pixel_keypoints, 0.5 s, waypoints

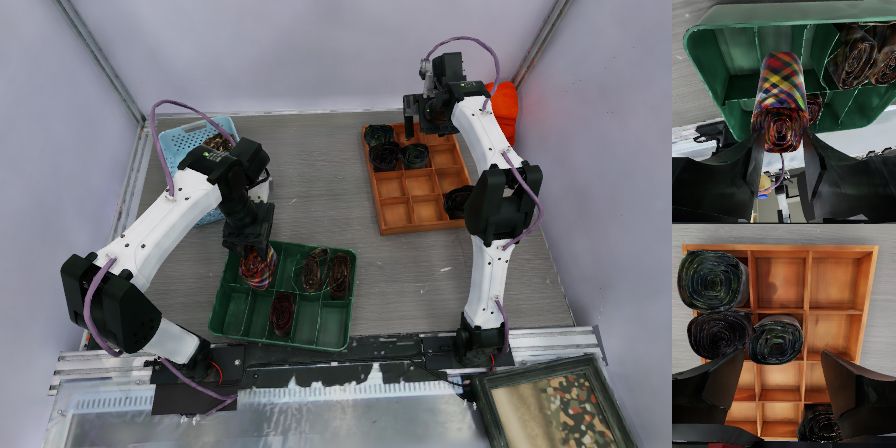R 235 -244 958, -8 -11 99, 99 -11 7, 85. L -172 62 763, 13 50 85, 99 3 -17, 38. Camera 873, 1 -46 -89

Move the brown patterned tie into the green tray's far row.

R604353500567367500607361500 L400495511432536510413535510
